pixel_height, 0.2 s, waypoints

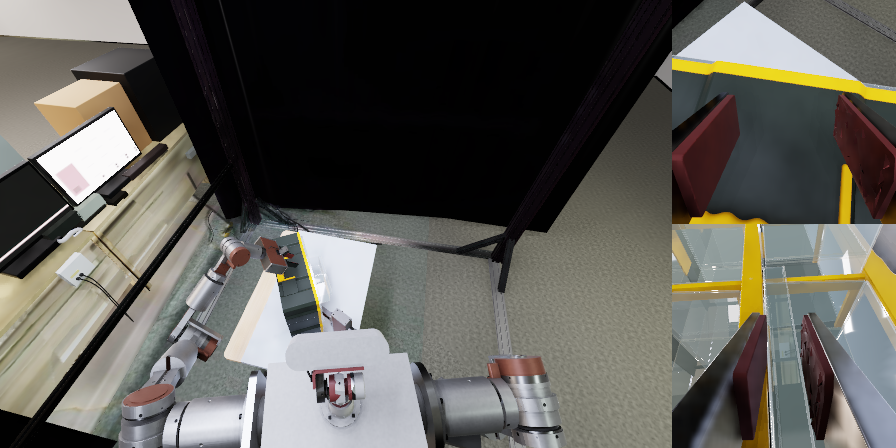R -97 1291 629, -75 9 66, 3 99 -10, 15. L -212 1016 724, 61 73 30, 44 0 -90, 45. Camera 1387, -2 74 67, 100 3 0

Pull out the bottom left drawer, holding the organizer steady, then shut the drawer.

R323311097500500500494 L293261370500500500501
